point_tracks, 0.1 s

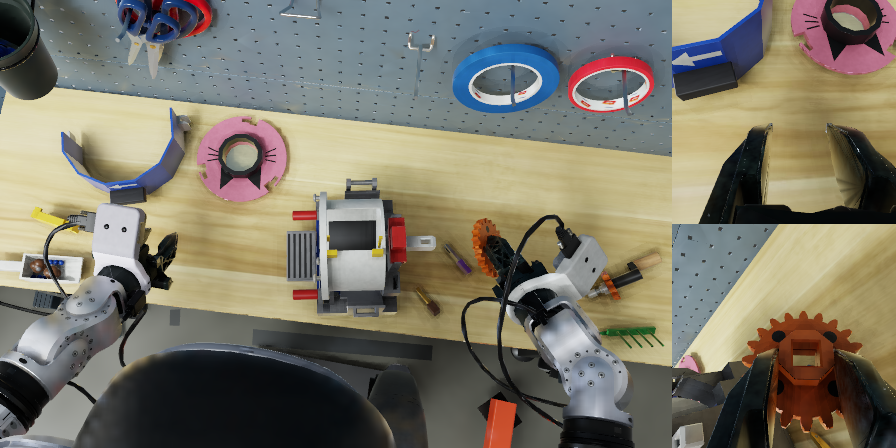R 202 32 740, -16 -55 82, 61 60 52, 30. L -222 15 758, 18 -49 85, 98 16 -12, 32. Camera 811, 0 -23 -97
0: (543.2, 316.1, 0.642)
1: (490.4, 238.3, 0.727)
2: (509.1, 261.7, 0.753)
10: (112.1, 292.1, 0.656)
11: (179.1, 239.4, 0.755)
12: (140.0, 232.8, 0.761)

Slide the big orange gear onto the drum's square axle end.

0: (547.5, 325.9, 0.651)
1: (485.7, 243.4, 0.717)
2: (488.0, 251.4, 0.733)
10: (104.4, 285.0, 0.652)
11: (146.9, 225.5, 0.755)
12: (107.2, 235.4, 0.757)
